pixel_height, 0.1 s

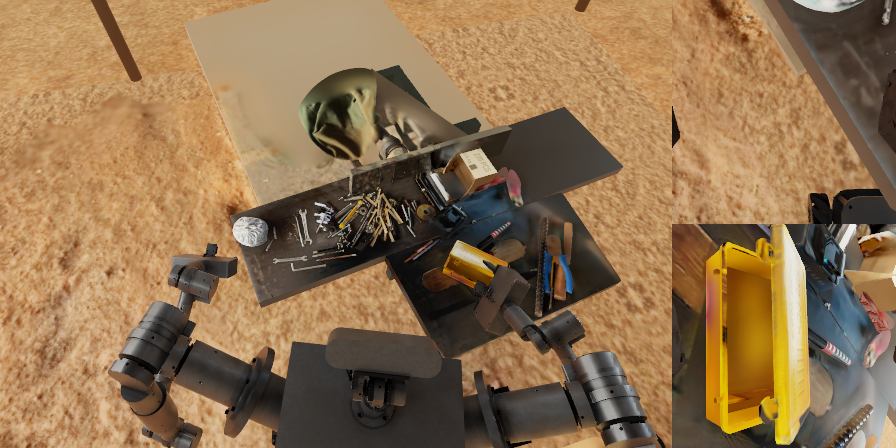R 394 1075 500, -9 61 79, 37 -71 60, 78. L -342 1120 579, 6 83 56, 100 0 -10, 78. Camera 1240, 0 85 53, 100 0 0

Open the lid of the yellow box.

R480278160502500498460 L220260119500500500500
